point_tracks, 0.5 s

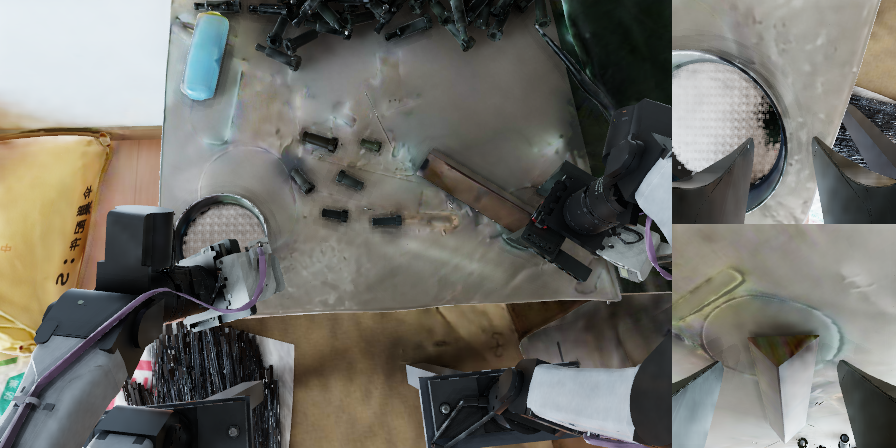R 290 -11 703, -1 25 97, -57 79 -21, 87. L -146 83 663, 52 -5 85, 28 95 -12, 44. Camera 704, 0 -24 -97
0: (572.7, 190.8, 0.587)
1: (550.0, 188.6, 0.714)
2: (514.7, 245.7, 0.692)
10: (159.3, 299.9, 0.561)
11: (237.4, 306.1, 0.660)
12: (225.6, 261.9, 0.667)

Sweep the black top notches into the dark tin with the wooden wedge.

0: (567.5, 194.4, 0.597)
1: (545.4, 192.0, 0.725)
2: (512.1, 249.1, 0.701)
10: (165.6, 299.8, 0.572)
11: (240.8, 305.8, 0.671)
12: (228.6, 263.6, 0.680)
